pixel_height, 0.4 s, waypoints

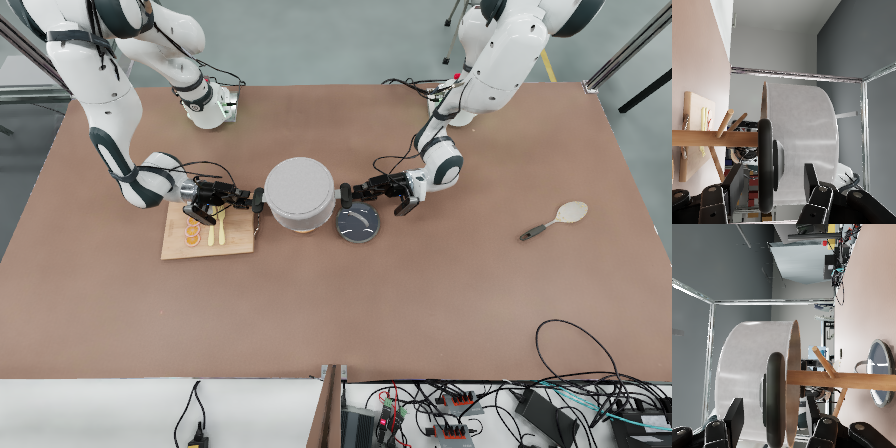R -272 742 354, 97 -16 -20, 16 99 -6, 55. L 44 742 373, -95 -18 -27, 19 -98 -2, 55. Camera 939, -2 94 34, 100 2 0

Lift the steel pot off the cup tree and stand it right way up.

R256200201503500499499 L348195193503500499501
